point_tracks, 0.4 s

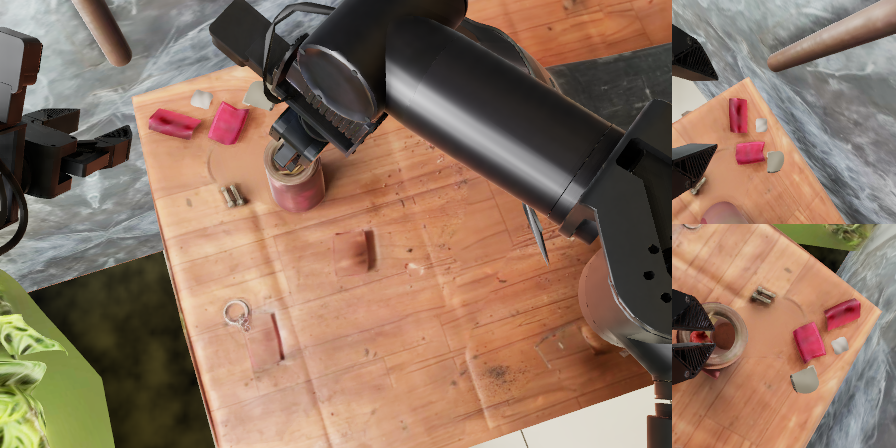R -47 -88 856, -18 13 97, 64 -74 22, 10. L -272 -109 819, 20 -32 93, 94 32 -10, 58. Camera 944, 0 -29 -96
0: (311.7, 123.8, 0.739)
1: (288.3, 159.6, 0.853)
2: (304.8, 141.5, 0.859)
10: (37.4, 152.8, 0.708)
11: (130.1, 139.4, 0.815)
12: (68.3, 118.7, 0.822)

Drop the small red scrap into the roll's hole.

0: (307.1, 126.4, 0.752)
1: (285.9, 160.1, 0.866)
2: (299.7, 145.0, 0.872)
10: (37.3, 153.0, 0.708)
11: (130.5, 139.7, 0.815)
12: (67.8, 118.7, 0.822)
